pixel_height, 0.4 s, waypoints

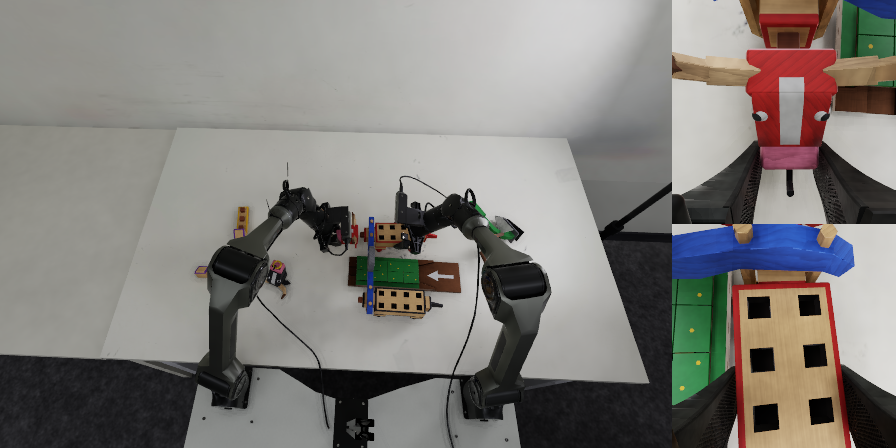R 170 929 476, -49 86 14, 8 -12 99, 66. L -5 946 478, 43 90 1, -1 1 -100, 35. Camera 996, -1 88 48, 100 1 0

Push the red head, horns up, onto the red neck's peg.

R399235067500500501459 L339237049499499501465
